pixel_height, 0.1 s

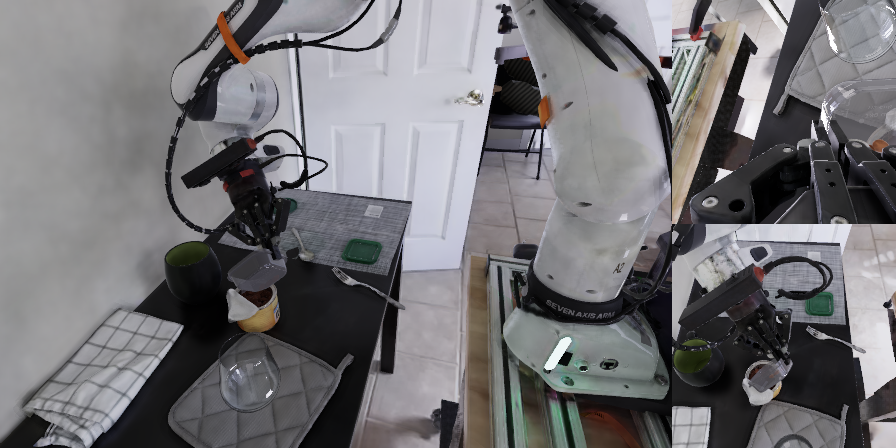R -126 401 533, 36 63 -68, -87 50 0, 3. Camera 559, -2 54 84, 100 4 0

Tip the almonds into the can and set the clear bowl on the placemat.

R271254165493504488497
